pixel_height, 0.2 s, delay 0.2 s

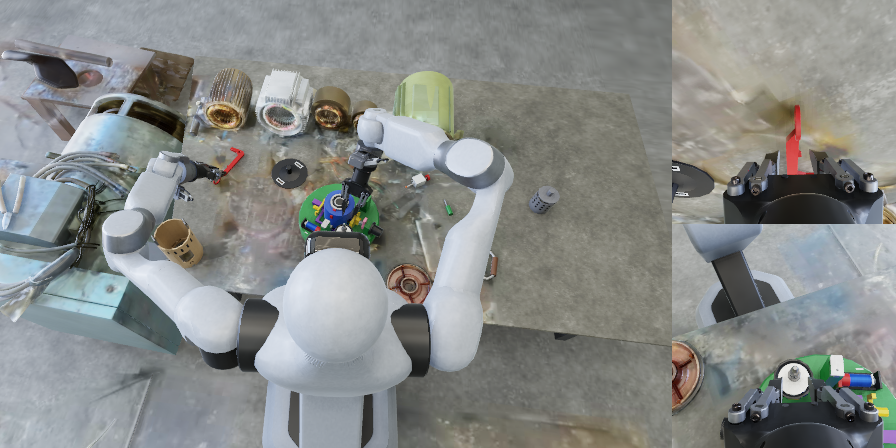R 50 1104 608, -24 86 -44, -89 -1 46, 29. L -409 1248 871, 31 77 56, -88 1 48, 35. Camera 1291, 1 89 46, 100 -1 0

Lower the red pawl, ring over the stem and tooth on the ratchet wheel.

R348215187500500500501 L223171031500500500499
